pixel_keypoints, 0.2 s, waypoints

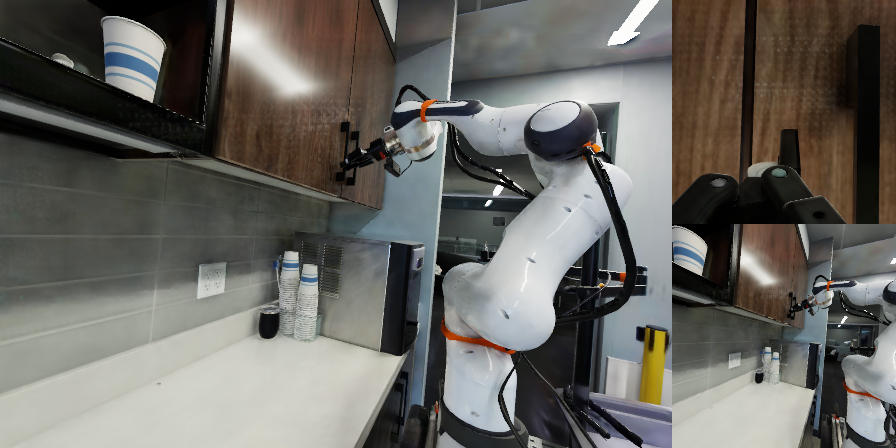R 35 -214 1048, -86 34 38, -41 -3 -91, 50. Camera 492, 9 -100 1

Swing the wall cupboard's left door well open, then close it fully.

R549394481521418476515413485
